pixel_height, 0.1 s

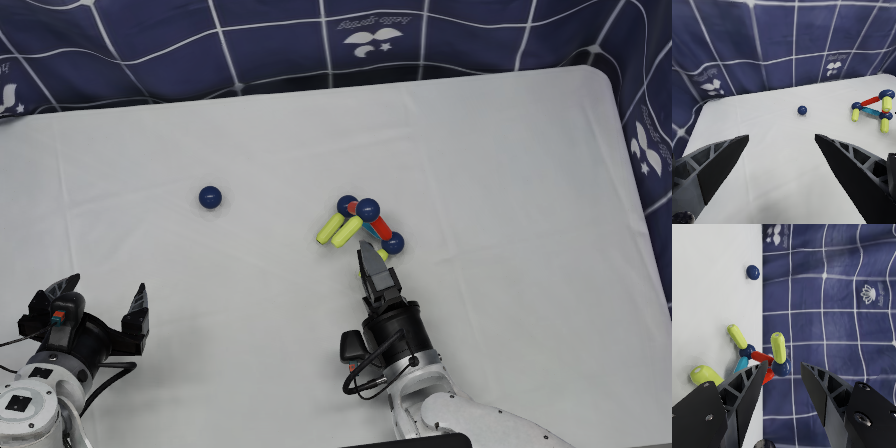R 45 1131 382, -36 3 93, 1 -100 3, 39. L -288 1066 312, 14 57 81, 98 0 -18, 80. Camera 1229, 0 94 35, 100 0 0

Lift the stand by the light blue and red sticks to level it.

R376254102484503511501
